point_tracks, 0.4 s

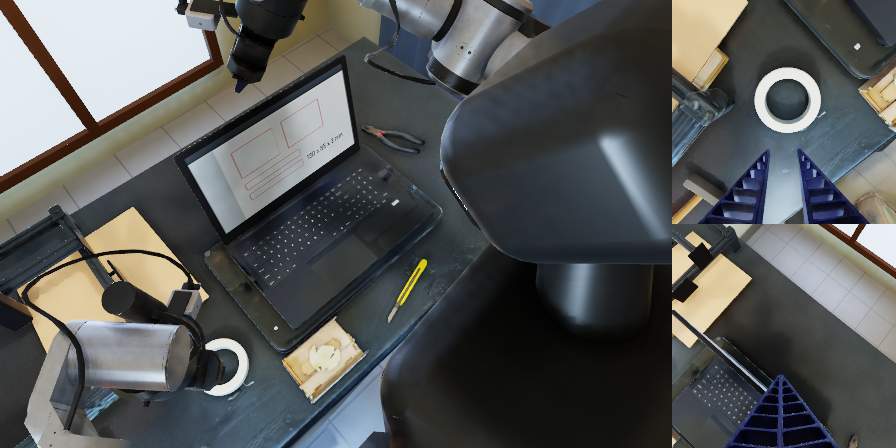R -171 -237 756, -50 38 78, 10 -87 49, 0. L -222 243 704, 1 35 94, 100 6 -3, 29. Camera 845, 0 -50 -87
0: (263.2, 38.5, 0.663)
1: (236.3, 91.8, 0.751)
2: (238.8, 83.6, 0.761)
10: (172.2, 371.9, 0.592)
11: (214.1, 375.0, 0.704)
12: (183.9, 372.9, 0.705)

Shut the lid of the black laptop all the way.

0: (265.4, 61.8, 0.706)
1: (239.8, 109.6, 0.795)
2: (242.1, 101.6, 0.804)
10: (172.1, 371.8, 0.592)
11: (214.3, 374.9, 0.704)
12: (183.6, 372.8, 0.705)
